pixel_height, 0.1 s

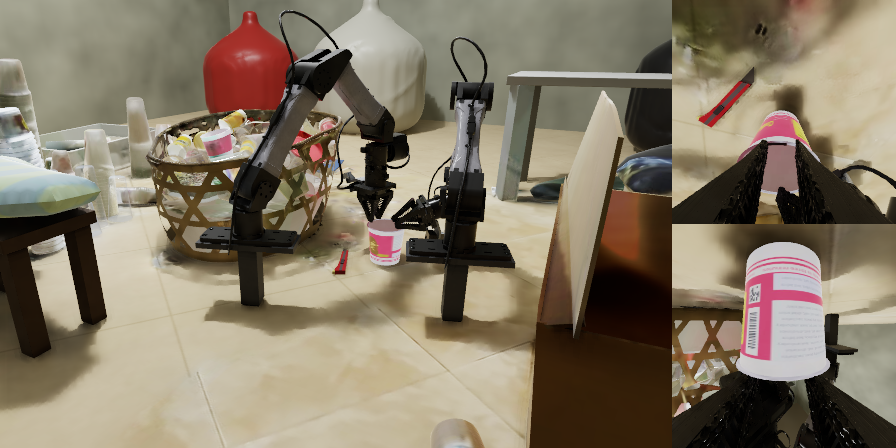R 168 437 1188, -94 34 -4, 3 -1 -100, 49. L 108 436 1224, 0 100 -1, 74 0 67, 31. Camera 548, 0 35 94, 100 -1 0

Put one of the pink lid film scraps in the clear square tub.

R398225102500497497499 L373218107497501503495
